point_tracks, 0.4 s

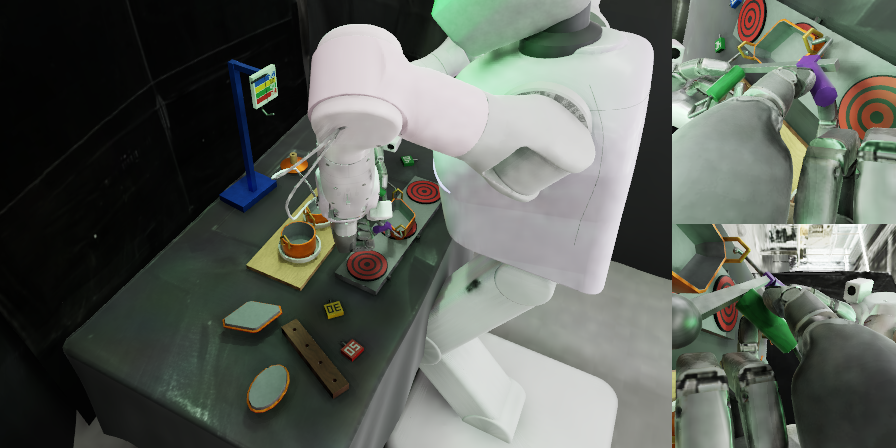R 98 -80 1202, 49 75 -44, 68 -65 -35, 16, tips -41 -84 196, -40 -108 195, -24 -79 95, -4 -82 90, 15 -87 80. L 89 7 1102, 74 14 66, -50 77 40, 11, tips -41 86 192, -42 107 193, -25 78 98, -4 80 93, 15 85 83. Camera 870, -2 -73 -68
0: (352.4, 154.0, 1.255)
1: (372.8, 194.9, 1.208)
2: (383.9, 184.5, 1.195)
3: (-0.041, -0.084, 0.196)
4: (-0.040, -0.108, 0.195)
5: (-0.024, -0.079, 0.095)
6: (-0.004, -0.082, 0.090)
7: (0.015, -0.087, 0.080)
10: (335.9, 218.9, 1.023)
11: (373.8, 232.7, 1.108)
12: (381.5, 221.5, 1.095)
13: (-0.041, 0.086, 0.192)
14: (-0.042, 0.107, 0.193)
15: (-0.025, 0.078, 0.098)
16: (-0.004, 0.080, 0.093)
17: (0.015, 0.085, 0.083)

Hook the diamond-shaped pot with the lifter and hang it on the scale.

0: (352.6, 155.3, 1.250)
1: (375.5, 194.1, 1.200)
2: (381.6, 188.3, 1.193)
3: (-0.041, -0.083, 0.196)
10: (336.0, 216.4, 1.027)
11: (375.0, 228.3, 1.110)
12: (380.0, 221.1, 1.102)
13: (-0.042, 0.086, 0.192)
